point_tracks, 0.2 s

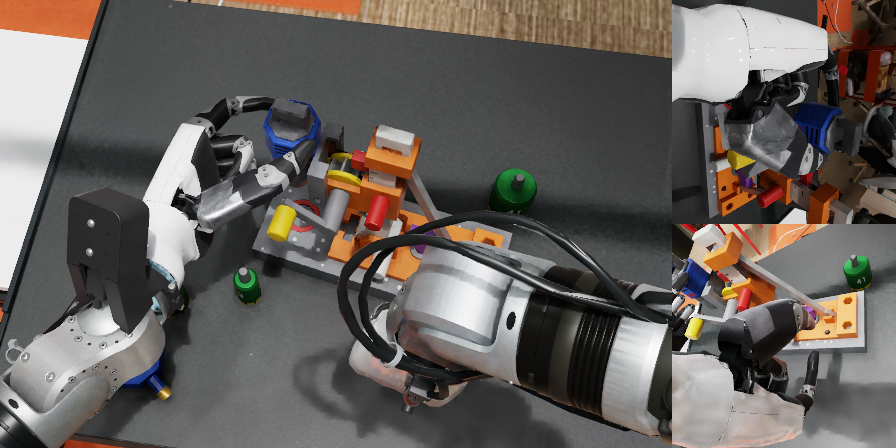R 98 69 664, 35 -38 86, -31 82 48, 27, tips 10 83 183, 0 126 182, -11 82 116, -28 85 117, -46 87 119. L -35 -77 659, 89 -45 10, 42 68 -61, 42, tips 6 -72 186, -4 -133 182, -16 -84 118, -33 -83 117, -51 -87 118. Camera 765, 0 -41 -91
0: (419.7, 393.5, 0.561)
1: (470.9, 287.3, 0.653)
2: (448.2, 333.0, 0.676)
3: (0.010, 0.083, 0.183)
4: (0.000, 0.126, 0.182)
5: (-0.011, 0.082, 0.116)
6: (-0.028, 0.085, 0.117)
7: (-0.046, 0.087, 0.119)
10: (153.3, 194.6, 0.647)
11: (307.0, 150.8, 0.640)
12: (276.6, 102.7, 0.678)
13: (0.006, -0.072, 0.186)
14: (-0.004, -0.133, 0.182)
15: (-0.016, -0.084, 0.118)
16: (-0.033, -0.083, 0.117)
17: (-0.051, -0.087, 0.118)

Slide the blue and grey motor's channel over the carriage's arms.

0: (419.8, 393.5, 0.561)
1: (472.9, 284.0, 0.651)
2: (446.6, 336.8, 0.678)
3: (0.010, 0.084, 0.183)
10: (156.5, 203.3, 0.656)
11: (297.7, 143.9, 0.663)
12: (288.0, 128.4, 0.675)
13: (0.006, -0.071, 0.186)
